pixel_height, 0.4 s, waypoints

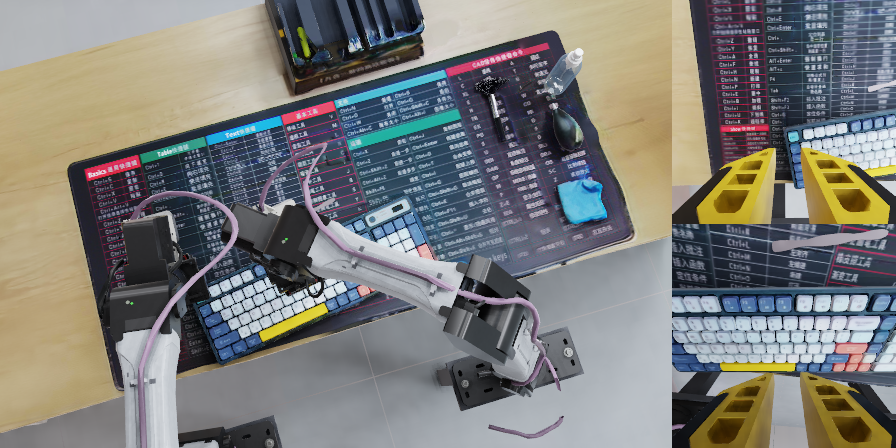R -45 1122 173, 0 100 -2, 90 1 43, 20. L -231 1081 160, -8 95 30, 96 -1 28, 20. Camera 1223, 0 98 22, 100 0 0

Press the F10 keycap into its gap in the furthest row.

R306271112502502500499 L176277143500500500499
